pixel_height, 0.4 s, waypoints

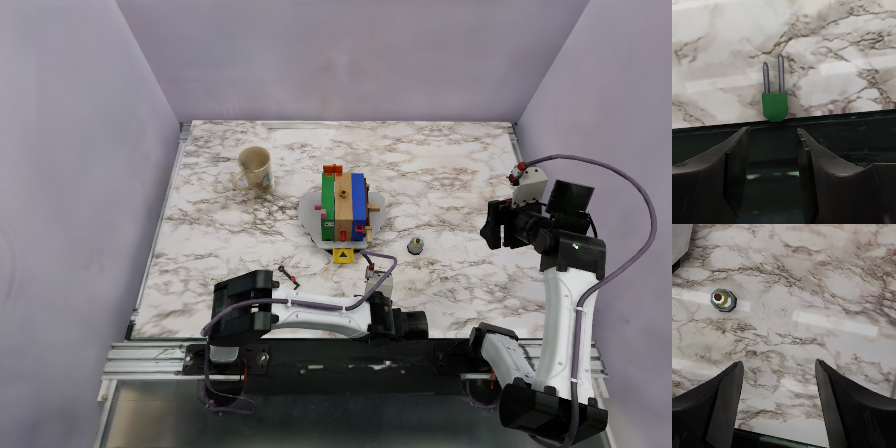R 360 710 398, -17 67 72, 97 -1 23, 60. L 81 905 222, 2 91 42, 99 3 -11, 37. Camera 951, 1 87 50, 100 -1 0

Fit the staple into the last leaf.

R497227241500500500501 L366328020501496499501
